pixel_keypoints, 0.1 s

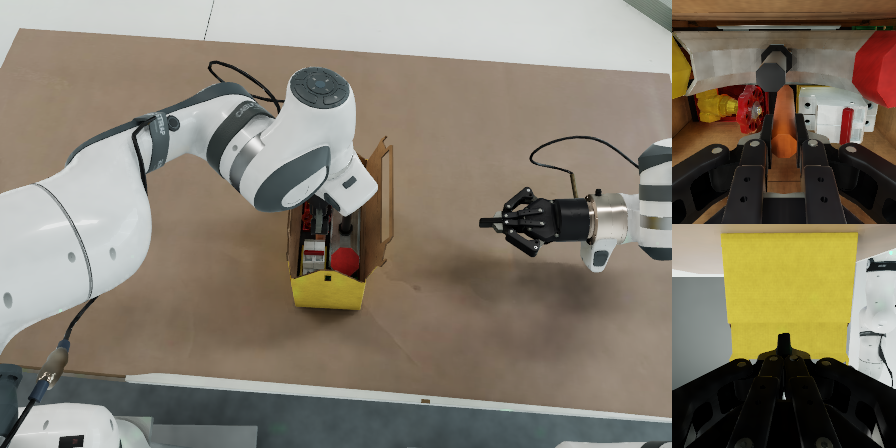R 267 -2 917, -98 3 18, -5 90 -43, 0. L -25 -10 900, -2 44 90, -5 90 -44, 19. Camera 965, 2 -43 -90

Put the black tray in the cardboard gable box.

R720495500 L489448523488505525489490516
